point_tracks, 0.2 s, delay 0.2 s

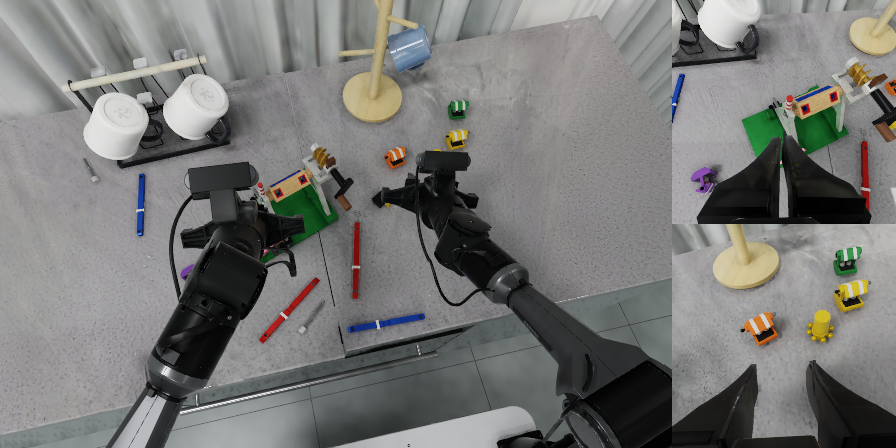R 153 -78 773, -9 -47 88, 99 4 12, 38. L -122 -16 612, -8 -32 95, 99 -12 4, 0. Camera 759, -1 -40 -92
0: (441.4, 209.7, 0.668)
1: (405.6, 179.6, 0.770)
2: (436.8, 181.1, 0.777)
10: (239.5, 243.3, 0.498)
11: (257.6, 212.1, 0.612)
12: (243.5, 213.9, 0.611)

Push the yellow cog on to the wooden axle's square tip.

0: (445.4, 198.4, 0.693)
1: (420.2, 167.3, 0.797)
2: (451.7, 170.3, 0.795)
10: (239.6, 243.4, 0.499)
11: (257.7, 212.1, 0.613)
12: (243.6, 213.8, 0.612)
